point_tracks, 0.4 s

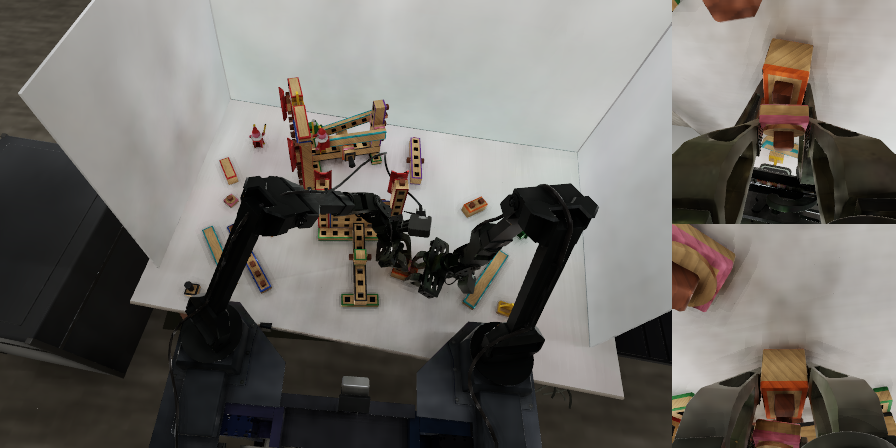R 193 133 1057, -49 30 82, -33 80 -49, 31. L 179 99 1023, 49 68 55, 28 -72 64, 31. Camera 996, 1 -50 -87
0: (441.3, 264.6, 0.958)
1: (411.6, 266.2, 1.069)
2: (406.9, 283.0, 1.044)
10: (386.0, 231.5, 0.957)
11: (407.6, 255.1, 1.039)
12: (404.3, 270.7, 1.006)

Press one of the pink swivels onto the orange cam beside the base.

0: (441.2, 266.5, 0.955)
1: (410.1, 273.6, 1.058)
2: (408.4, 280.2, 1.048)
10: (384.4, 234.0, 0.964)
11: (404.8, 261.9, 1.036)
12: (403.5, 268.0, 1.023)
